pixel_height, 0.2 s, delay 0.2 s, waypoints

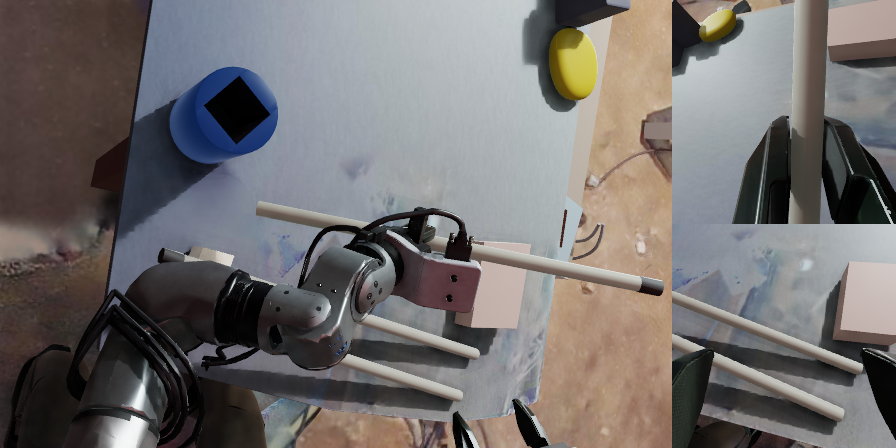R 510 636 -210, -6 58 82, 100 4 4, 82. L 413 620 -8, 83 51 20, -1 37 -93, 15. Camera 789, 44 90 1, 90 -44 0

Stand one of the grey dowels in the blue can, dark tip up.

R489415153 L409213255497483452485
